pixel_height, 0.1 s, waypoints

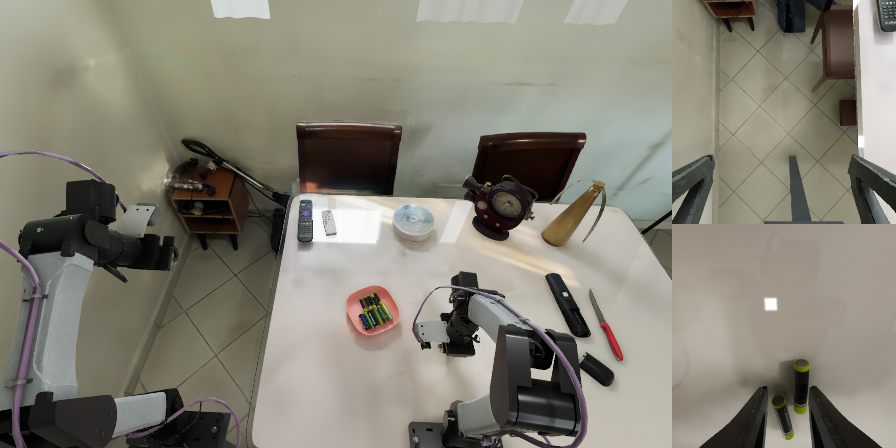R 296 860 308, 0 100 -1, 4 1 100, 26. L -389 580 402, 1 88 48, 100 2 -5, 90. Camera 885, 0 76 64, 100 0 0

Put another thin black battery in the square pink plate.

R447345019503500500501 L153255305500500500501
